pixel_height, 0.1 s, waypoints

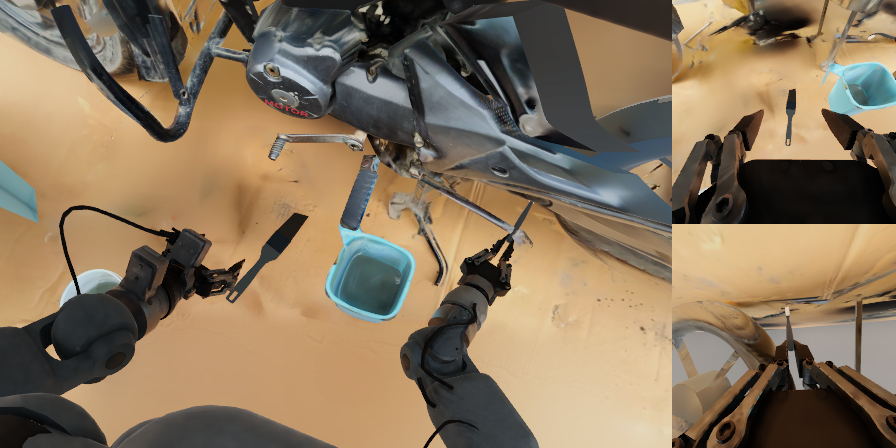R 319 1101 352, 56 31 77, -81 0 59, 10. L -184 975 296, 36 72 59, 85 0 -53, 79. Camera 1214, 0 94 33, 100 0 0

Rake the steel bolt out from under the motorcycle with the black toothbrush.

R522210105500501500490 L223249239500500500501
